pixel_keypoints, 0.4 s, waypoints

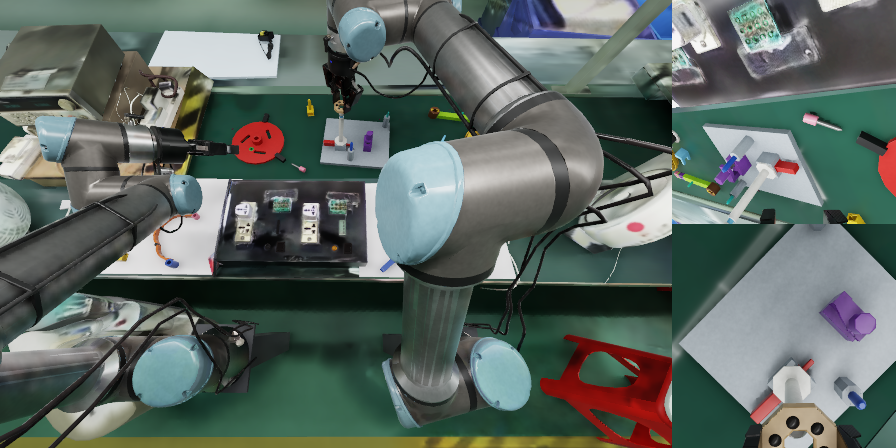R 16 -353 742, -1 38 93, 64 72 -29, 44. L -271 -192 648, 66 -16 73, -75 -23 62, 30. Camera 753, 0 -38 -93

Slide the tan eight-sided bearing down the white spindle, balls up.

R507275529503327517507333533 L344385500390388504401390496
